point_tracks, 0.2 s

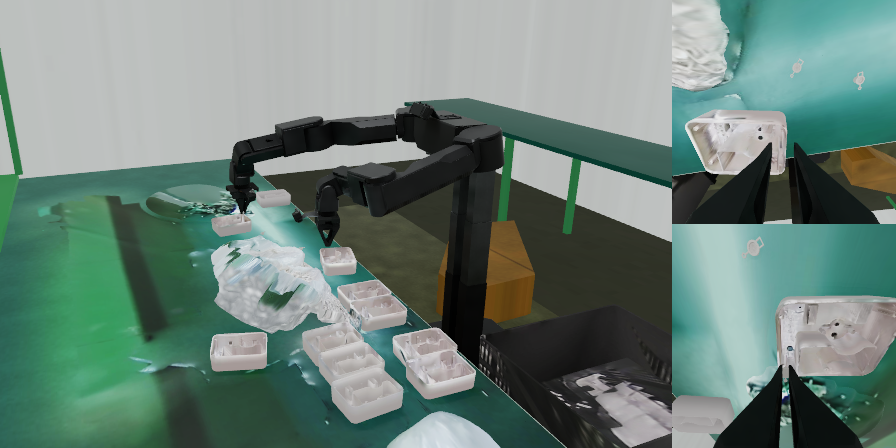R -333 -49 2188, -4 91 42, -88 16 -44, 7. L -27 54 1892, 0 94 34, -17 -34 93, 25. Camera 765, 0 -94 -34
0: (242.1, 178.8, 2.138)
1: (246.3, 209.8, 2.194)
2: (239.2, 210.9, 2.182)
10: (326.9, 204.5, 1.851)
11: (326.0, 238.7, 1.913)
12: (328.3, 244.0, 1.871)

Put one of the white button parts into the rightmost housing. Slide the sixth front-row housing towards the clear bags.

0: (242.1, 179.1, 2.137)
1: (245.5, 210.3, 2.191)
2: (240.2, 211.1, 2.182)
10: (327.1, 204.3, 1.849)
11: (326.3, 238.5, 1.911)
12: (328.6, 243.9, 1.869)
